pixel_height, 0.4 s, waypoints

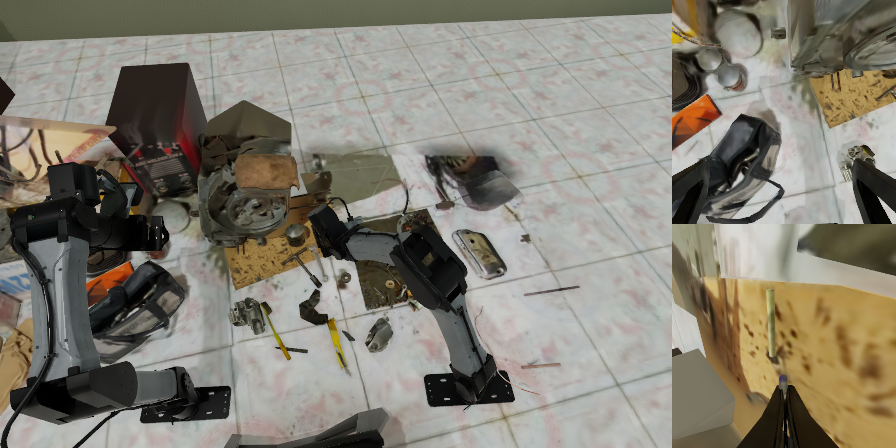R -61 906 591, -28 72 64, 29 70 -66, 4. L -419 630 406, -1 89 46, 100 0 2, 98. Camera 929, -2 82 57, 100 2 0

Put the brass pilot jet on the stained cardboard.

R322230021504504501514 L141237299
